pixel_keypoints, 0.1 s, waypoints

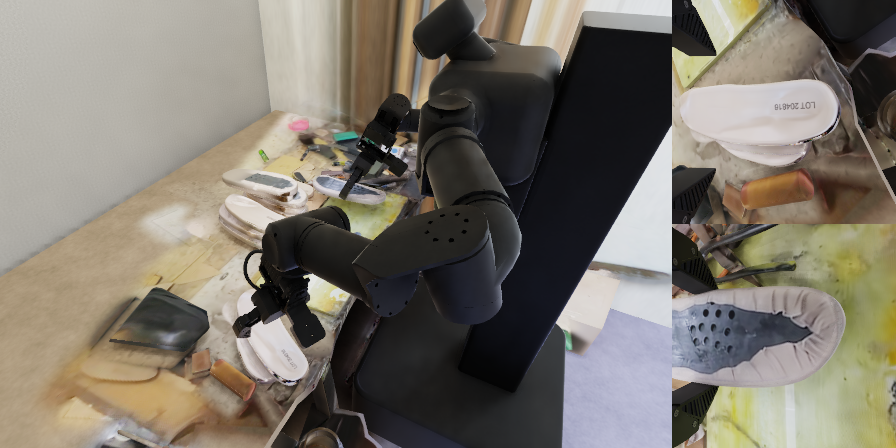R 38 -113 1321, -38 59 71, -42 57 -70, 89. L -147 216 842, -23 49 84, -82 36 -44, 108. Camera 806, 0 -78 -63

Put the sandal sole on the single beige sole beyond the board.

R501405526492433513484448535 L440620500408666500459625500
